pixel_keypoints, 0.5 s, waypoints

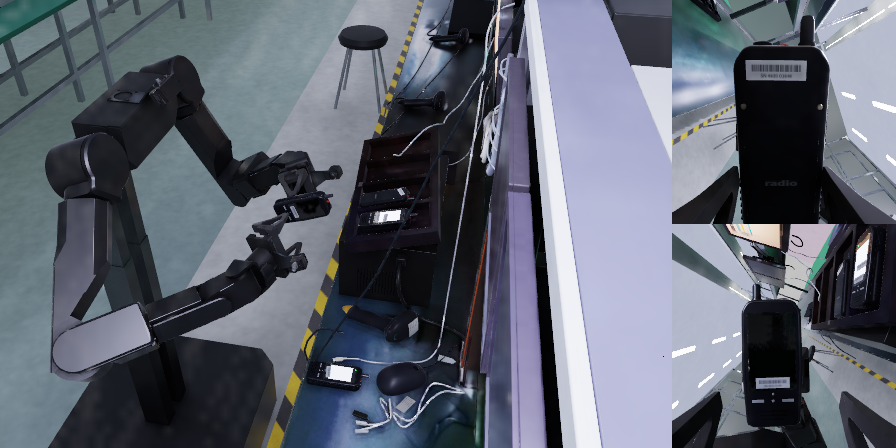R -98 16 1306, 51 -60 61, 33 80 51, 76. L -87 -47 1381, 0 55 -83, -34 -78 -52, 53. Base. Camera 1143, 0 -79 -61

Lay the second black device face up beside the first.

R437539527459457522475512526 L465430500459460508465478493 B500500501
